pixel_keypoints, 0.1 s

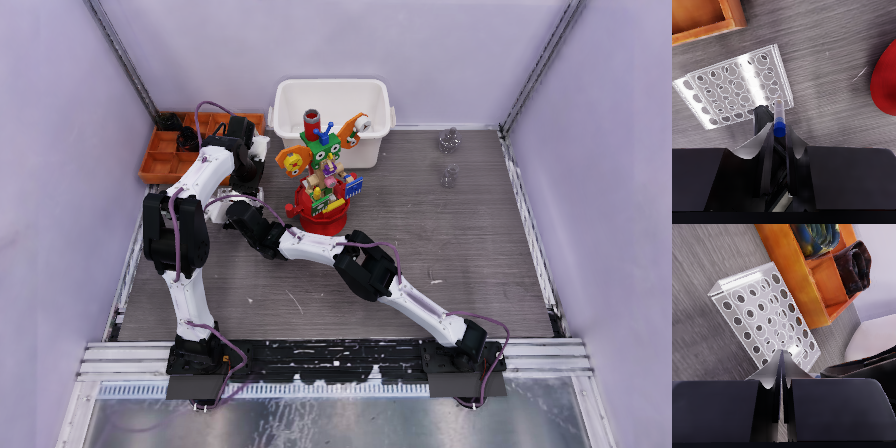R -263 -54 1088, -52 -51 68, 45 -85 -28, 0. L -233 -83 1053, 7 18 98, 97 21 -11, 11. Camera 968, 0 -49 -87

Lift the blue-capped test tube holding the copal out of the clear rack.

R426505503409478503411469503 L401436498419456499413454498
